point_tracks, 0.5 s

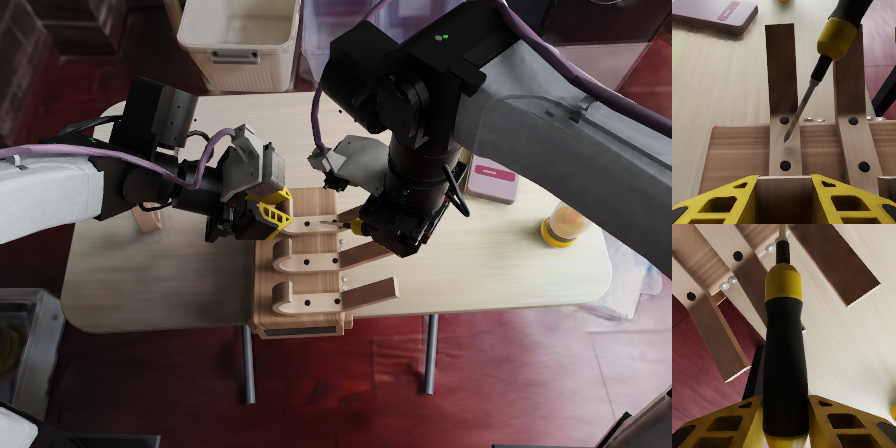R 75 6 523, 1 46 89, 53 -76 38, 21. L -68 -18 604, 84 22 49, 5 88 -46, 24. Camera 635, -1 -46 -89
0: (419.9, 168.7, 0.416)
1: (394.6, 244.0, 0.515)
2: (412.2, 215.4, 0.530)
10: (189.3, 186.2, 0.544)
11: (282.8, 225.5, 0.593)
12: (283.0, 195.4, 0.614)

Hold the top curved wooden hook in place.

0: (443.1, 150.6, 0.399)
1: (402.7, 216.9, 0.505)
2: (411.4, 203.0, 0.513)
10: (189.3, 186.2, 0.544)
11: (282.8, 223.4, 0.595)
12: (282.9, 197.4, 0.613)
